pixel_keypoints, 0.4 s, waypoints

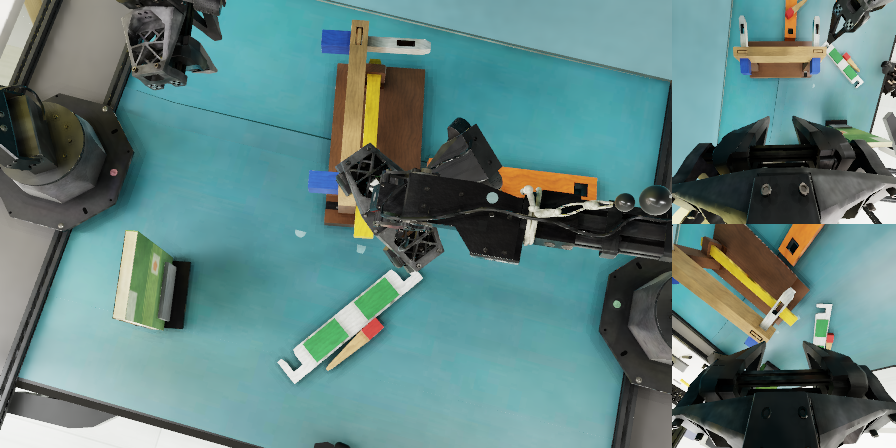R 49 -14 831, -15 4 99, 57 82 6, 62. L -142 -202 765, 45 25 86, -9 97 -23, 37. Camera 979, 0 -23 -97

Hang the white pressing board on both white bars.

R548577584520558581561633560 L307157500375278499382205501
